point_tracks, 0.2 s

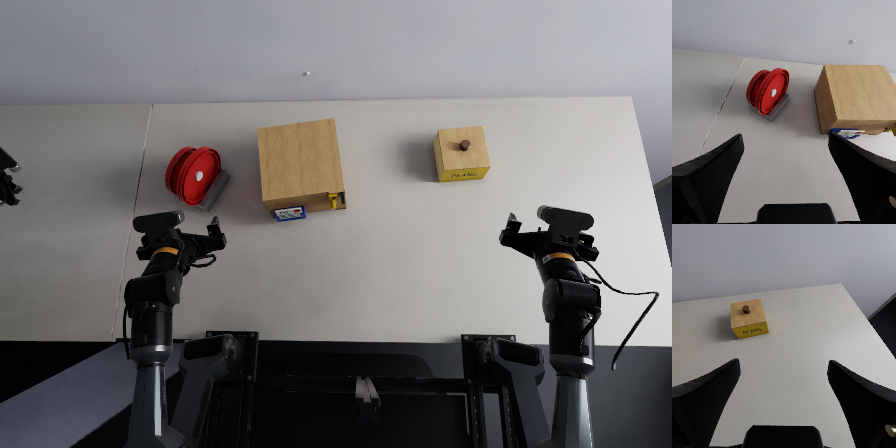R 395 2 795, 20 -51 84, 97 19 -12, 99. L -294 7 831, -7 -50 86, 99 -16 -1, 98. Camera 1031, -5 -30 -95
0: (554.8, 261.1, 0.694)
1: (508.2, 219.2, 0.802)
2: (571.9, 231.1, 0.788)
10: (174.5, 261.8, 0.727)
11: (219.2, 222.7, 0.830)
12: (162.1, 231.7, 0.832)

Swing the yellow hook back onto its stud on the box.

0: (554.7, 261.1, 0.694)
1: (508.1, 219.3, 0.803)
2: (572.1, 231.2, 0.788)
10: (170.5, 264.8, 0.726)
11: (213.5, 224.3, 0.830)
12: (155.7, 235.1, 0.828)
